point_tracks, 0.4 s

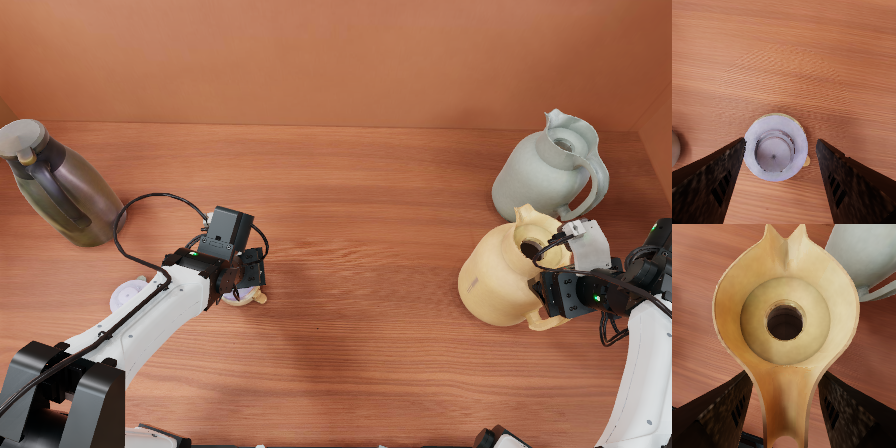R 346 89 690, -16 -1 99, 96 -23 16, 64. L -190 84 826, -7 6 100, 99 -10 7, 70. Camera 840, 2 -50 -87
0: (611.8, 292.0, 0.572)
1: (528.7, 286.6, 0.684)
2: (575.2, 273.2, 0.697)
10: (224.7, 271.3, 0.707)
11: (260.2, 265.4, 0.830)
12: (212.8, 270.6, 0.823)

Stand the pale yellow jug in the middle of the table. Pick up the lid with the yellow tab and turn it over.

0: (611.2, 291.8, 0.575)
1: (528.7, 287.1, 0.687)
2: (574.9, 274.2, 0.700)
10: (223.7, 277.1, 0.715)
11: (258.9, 273.5, 0.838)
12: (211.7, 278.4, 0.831)
